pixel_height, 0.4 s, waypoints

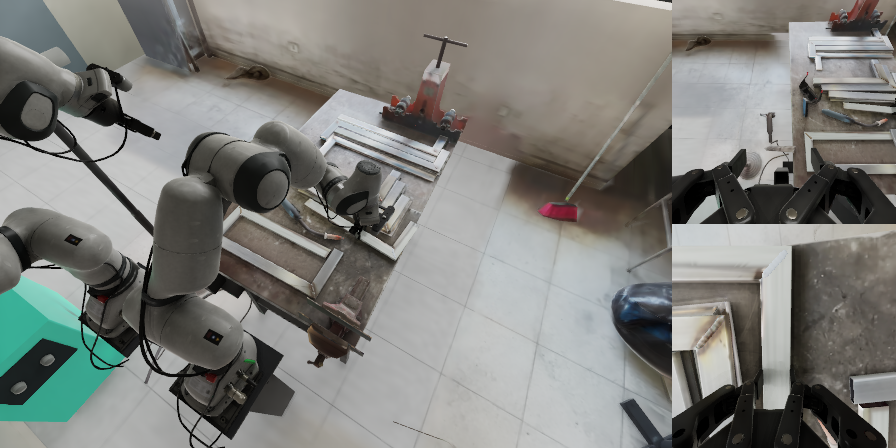R 93 956 613, 0 100 0, -59 0 -81, 39. L -549 559 708, 25 86 44, 87 0 -49, 89. Camera 971, 0 83 56, 100 0 0

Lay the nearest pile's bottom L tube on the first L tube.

R359228050500500500491
